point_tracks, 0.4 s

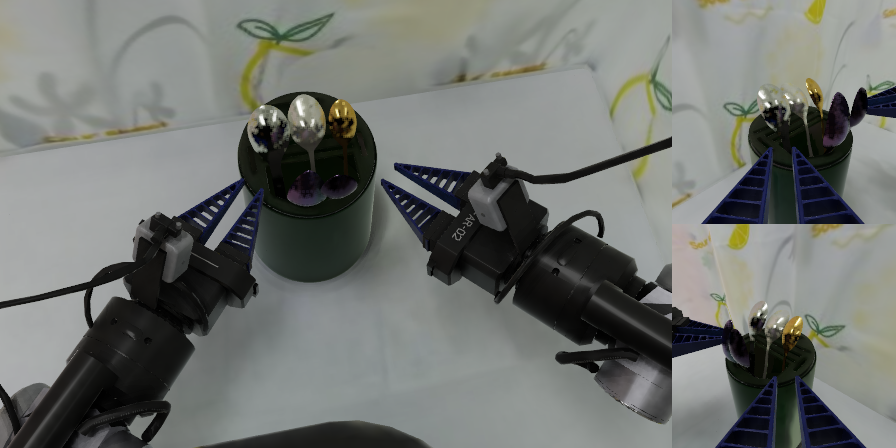R 59 -46 709, -78 -52 35, 62 -74 28, 20. L -87 -32 710, 48 -79 38, 87 46 -16, 21. Camera 878, 1 -35 -94
0: (500.0, 241.2, 0.666)
1: (383.5, 192.1, 0.703)
2: (407.7, 162.8, 0.714)
10: (179.6, 292.2, 0.665)
11: (265.7, 201.4, 0.707)
12: (230.3, 182.8, 0.713)

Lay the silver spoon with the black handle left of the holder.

0: (479.7, 232.6, 0.680)
1: (366.8, 184.6, 0.717)
2: (390.2, 156.7, 0.728)
10: (199.3, 276.3, 0.678)
11: (280.8, 186.7, 0.720)
12: (245.9, 169.4, 0.727)
